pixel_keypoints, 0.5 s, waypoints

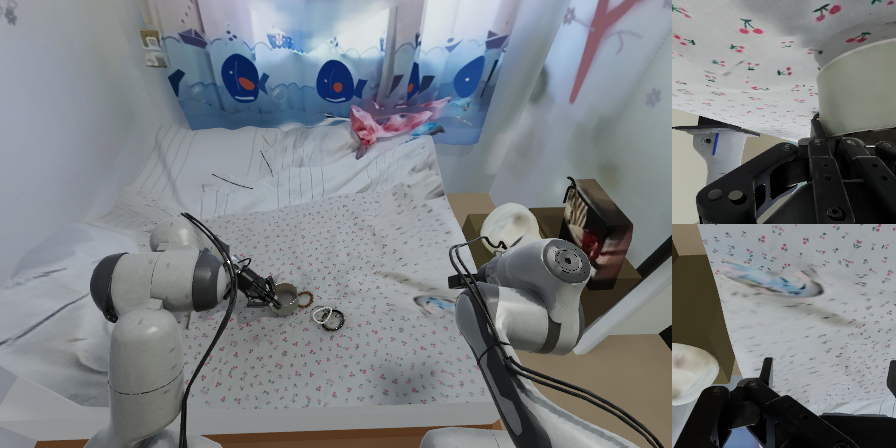R 333 151 821, -2 28 96, -100 -3 -1, 87. L -196 271 1117, 75 65 14, 41 -61 67, 6. Camera 1072, 1 -70 -71

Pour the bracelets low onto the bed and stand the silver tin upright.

L414586500443617497441624503
